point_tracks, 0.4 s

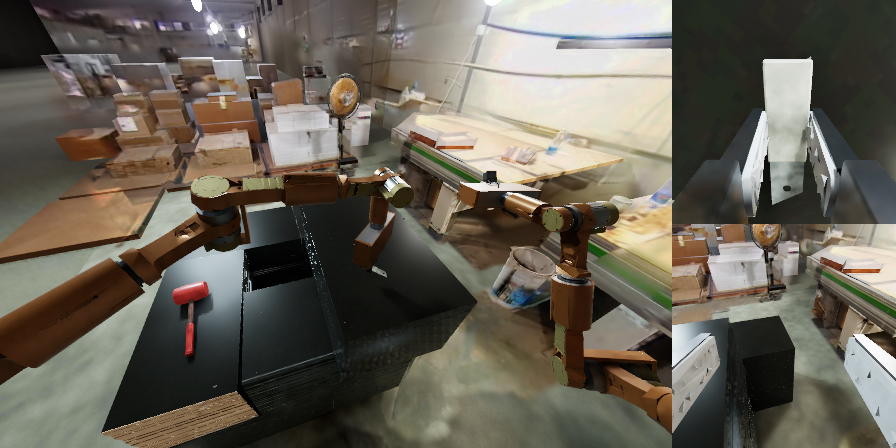R 413 -117 690, -1 -39 92, 100 0 1, 56. L 104 123 675, 0 79 61, 53 -52 67, 16. Base. Camera 883, 0 -79 -61
0: (499.2, 196.2, 0.580)
1: (460.1, 185.3, 0.690)
2: (485.1, 185.3, 0.691)
10: (375.5, 234.7, 0.601)
11: (373.9, 261.8, 0.687)
12: (368.6, 269.7, 0.662)
base: (0.000, 0.000, 0.000)

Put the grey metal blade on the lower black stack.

0: (499.2, 196.1, 0.580)
1: (460.2, 185.3, 0.690)
2: (485.0, 185.4, 0.691)
10: (353.1, 231.1, 0.612)
11: (354.4, 259.4, 0.694)
12: (348.1, 265.2, 0.675)
